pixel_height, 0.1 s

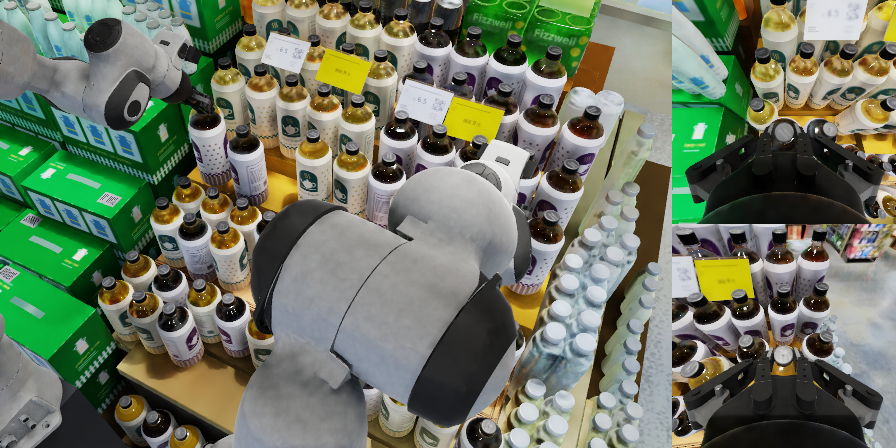R 308 734 689, 38 71 59, 84 0 -54, 29. L -295 735 978, 26 82 51, 89 0 -46, 28. Camera 996, 0 76 65, 100 -1 0

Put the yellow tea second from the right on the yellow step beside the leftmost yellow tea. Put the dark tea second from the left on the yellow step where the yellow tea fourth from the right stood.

R495202268500499500472 L198104271500500500472
